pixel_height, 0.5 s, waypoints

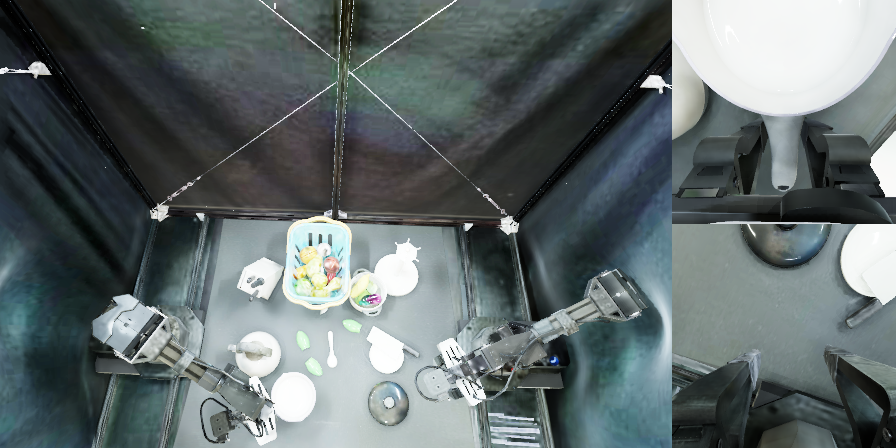R 302 1105 115, -26 96 -11, -39 0 92, 49. L -157 1175 45, -5 100 0, 39 2 -92, 25. Camera 1243, 2 89 45, 100 -3 0

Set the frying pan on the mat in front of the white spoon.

R442380131501500496501 L304405064497499502475
